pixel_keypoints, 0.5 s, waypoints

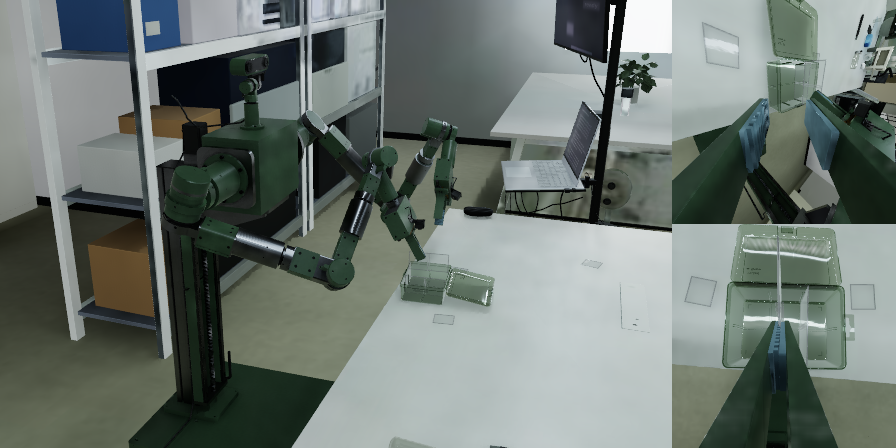R 224 83 1873, 46 87 17, -24 31 -92, 1. L 293 -18 1997, -20 89 -40, -19 -44 -88, 33. Base. Camera 822, 0 -94 -34

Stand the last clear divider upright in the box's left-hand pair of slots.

R562489503582546501581548505 L608436500601485502602496498 B500500500
